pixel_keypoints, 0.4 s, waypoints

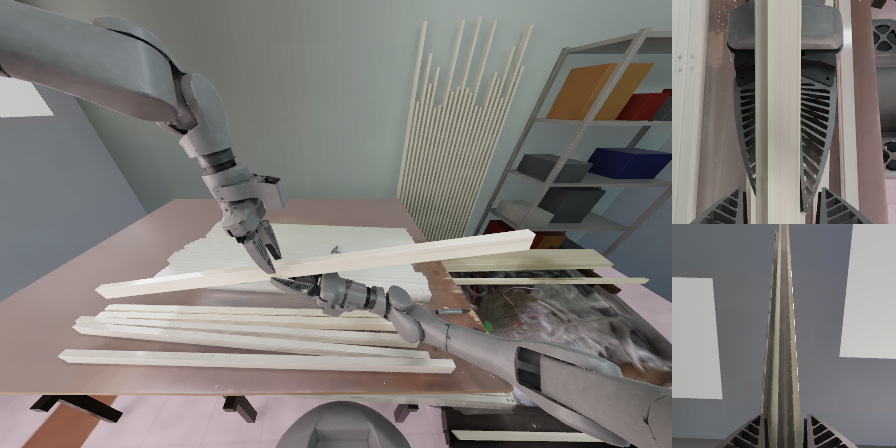R -153 139 495, -95 -28 -14, -4 55 -83, 21. L -156 94 467, 20 82 53, -4 55 -83, 40. Base. Camera 652, 0 -84 -54

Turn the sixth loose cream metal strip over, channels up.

R483614489444585526442590556 L417498498433573491441543505 B500500500
